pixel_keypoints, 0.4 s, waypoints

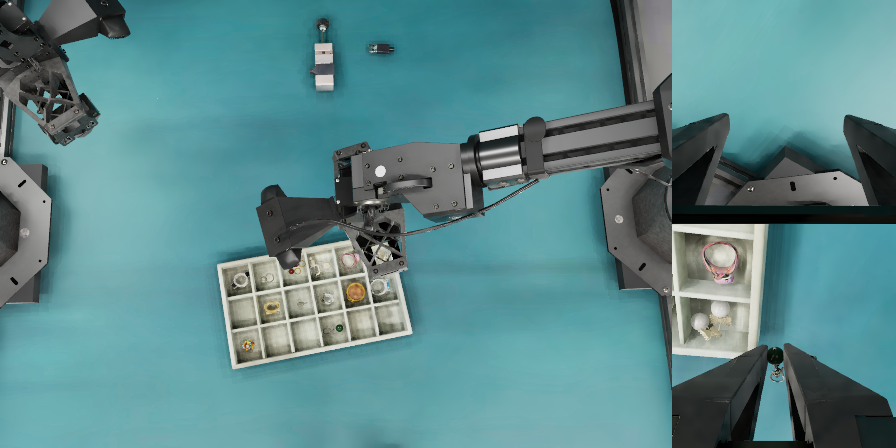R 43 -1 752, 4 20 98, -29 -94 20, 7. L -328 -143 727, -1 21 98, 61 78 -16, 63. Camera 794, 0 -20 -98

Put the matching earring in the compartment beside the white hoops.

R519514482517553486521529484 L185257500254367499216287500
